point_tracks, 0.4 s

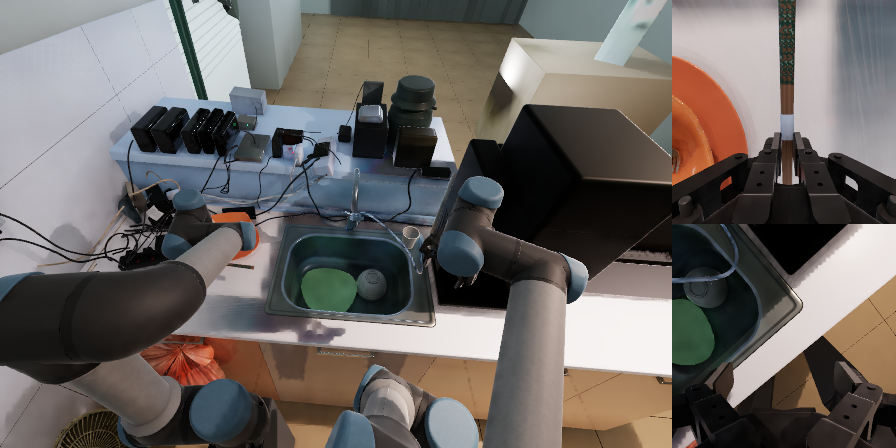R 277 130 789, -1 67 75, 70 53 -47, 85. L -407 126 1029, -2 67 74, -13 73 -67, 10. Camera 973, 2 -67 -74
0: (455.4, 245.6, 0.699)
1: (424.8, 261.7, 0.814)
2: (459.5, 286.3, 0.764)
10: (206.5, 238.6, 0.940)
11: (215.3, 264.4, 1.019)
12: (218.7, 257.2, 1.039)

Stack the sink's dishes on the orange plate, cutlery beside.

0: (455.4, 245.7, 0.700)
1: (424.8, 261.8, 0.814)
2: (459.5, 286.3, 0.764)
10: (205.6, 281.6, 0.904)
11: (215.4, 303.3, 0.987)
12: (217.5, 297.7, 1.000)
